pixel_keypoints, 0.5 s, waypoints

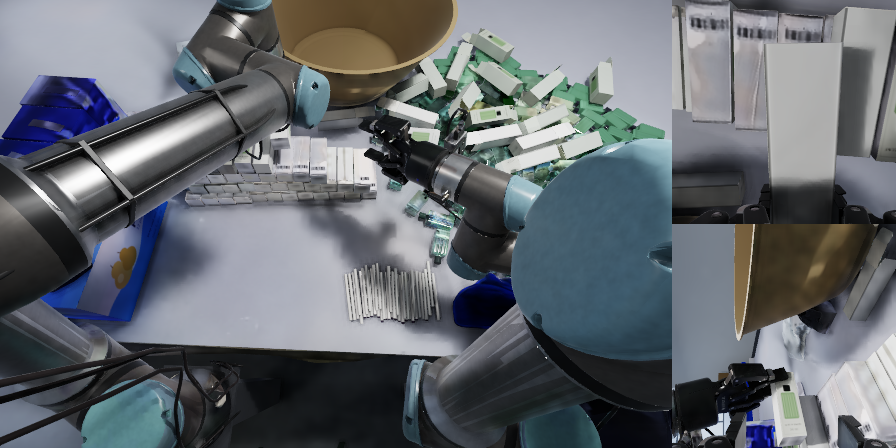R 61 -169 638, -72 -46 52, 21 57 80, 67. L -131 -274 748, 0 19 98, -100 7 -1, 41. Camera 750, -2 -42 -91

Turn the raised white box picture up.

R568382471510324462518382475 L430251430436318435445312439
